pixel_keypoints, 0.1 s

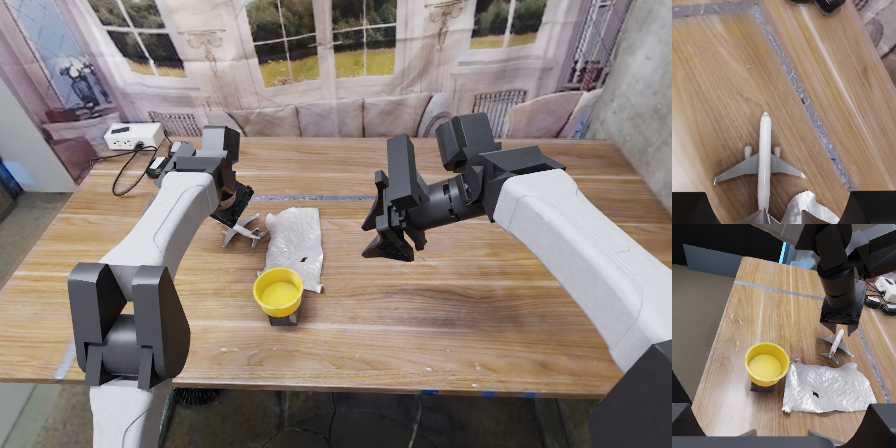R 52 25 598, -85 25 46, 3 -85 52, 44. L -201 -24 818, -26 9 96, 47 -86 21, 33. Camera 669, -1 -69 -72

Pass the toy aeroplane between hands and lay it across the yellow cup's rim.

R610495500534553500533498500 L408483531412479526401507527
